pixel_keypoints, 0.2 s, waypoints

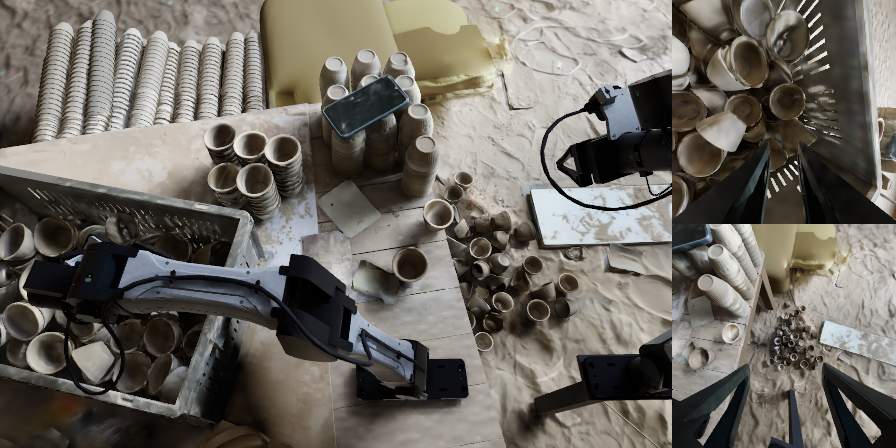R 407 -109 793, -20 -7 98, 94 -31 17, 77. L -290 75 786, -7 -12 99, 44 -90 -8, 30. Camera 914, -2 -45 -89

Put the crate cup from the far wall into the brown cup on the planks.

R810399505727424508779398504 L290604518322550511313585516
